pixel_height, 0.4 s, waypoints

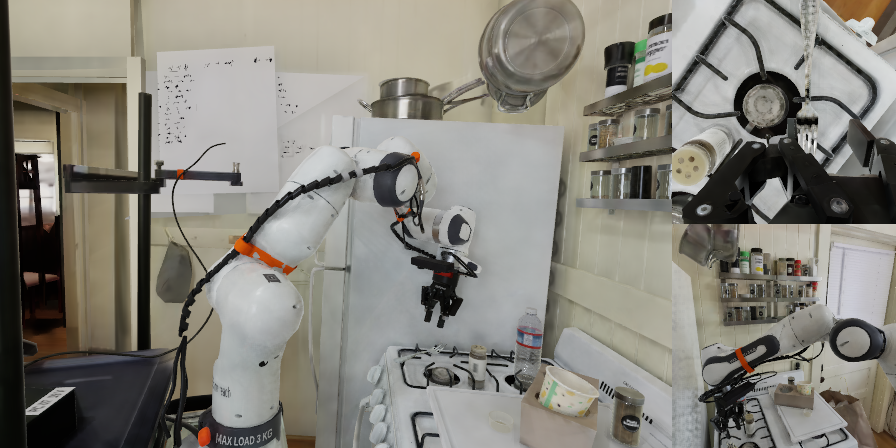R 309 362 1036, -22 96 -14, -52 0 85, 46. Camera 479, 0 8 100, 100 -5 0

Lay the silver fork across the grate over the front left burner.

R434321120500500500499
